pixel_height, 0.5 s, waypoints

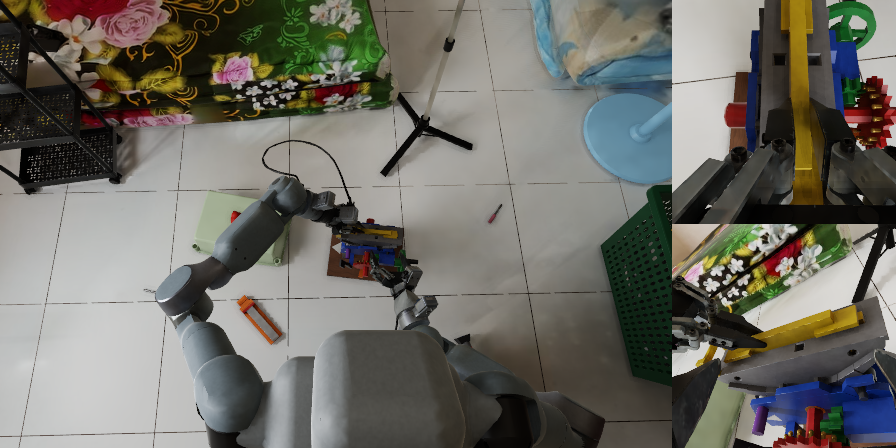R 146 1250 341, -26 32 91, 88 47 8, 100. L 83 1277 414, 70 71 -8, -11 -1 -99, 11. Camera 1515, 0 95 32, 100 0 0

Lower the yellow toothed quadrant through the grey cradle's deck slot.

R386251265500500500501 L362231232500500500513
